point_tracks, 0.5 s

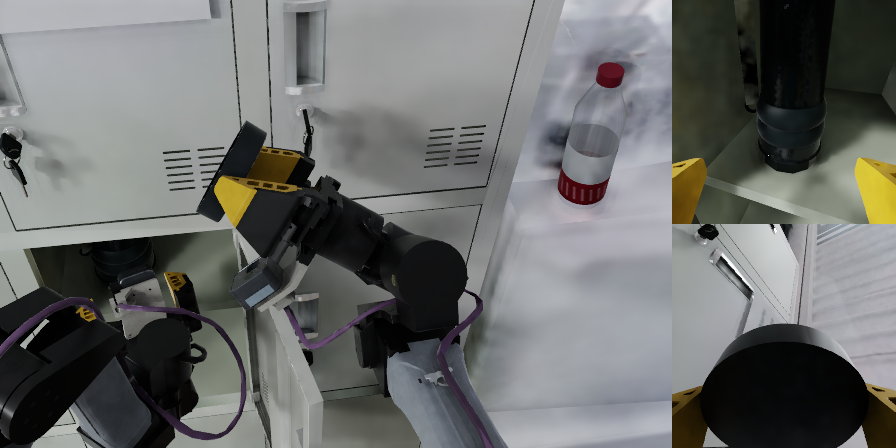R -86 -42 650, -87 -46 -18, 2 33 -94, 86. L -270 92 998, -44 -64 63, 90 -32 30, 93. Camera 1112, 3 -67 -74
0: (356.5, 238.7, 0.672)
1: (241.3, 159.8, 0.700)
2: (228.8, 193.9, 0.600)
10: (158.0, 361.9, 0.922)
11: (172.5, 278.7, 1.015)
12: (88.9, 308.8, 0.981)

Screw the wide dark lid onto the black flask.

0: (356.4, 238.8, 0.672)
1: (239.1, 165.7, 0.680)
2: (231.5, 186.7, 0.619)
10: (158.2, 347.5, 0.940)
11: (173.9, 267.9, 1.034)
12: (91.1, 295.2, 0.999)
